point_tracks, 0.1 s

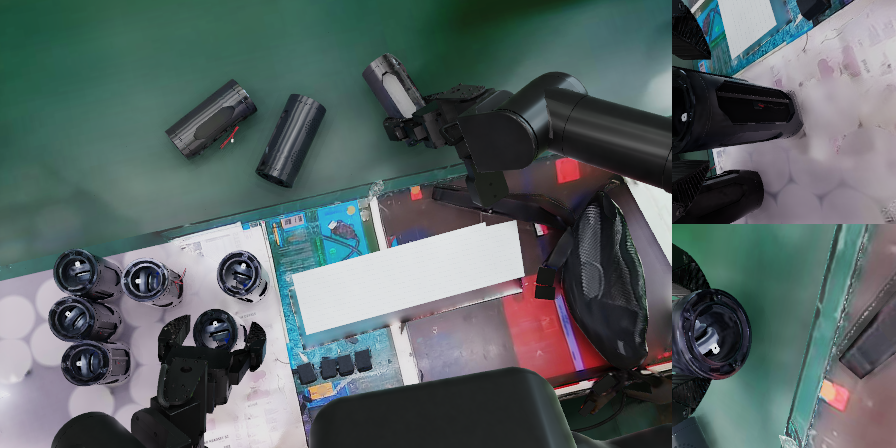R 119 -176 1216, -31 -19 93, -85 49 -19, 62. L -165 146 1083, 7 -36 93, -99 -10 4, 88. Camera 1206, 0 -18 -98
0: (442.9, 119.1, 1.104)
1: (431.0, 103.1, 1.223)
2: (388.5, 126.4, 1.208)
10: (201.4, 371.0, 0.972)
11: (184.0, 321.9, 1.085)
12: (258.3, 329.7, 1.081)

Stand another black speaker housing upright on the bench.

0: (452.7, 112.2, 1.068)
1: (425.2, 108.3, 1.186)
2: (399.9, 122.4, 1.172)
10: (194.8, 356.7, 0.953)
11: (182.5, 305.3, 1.067)
12: (257.5, 317.2, 1.059)
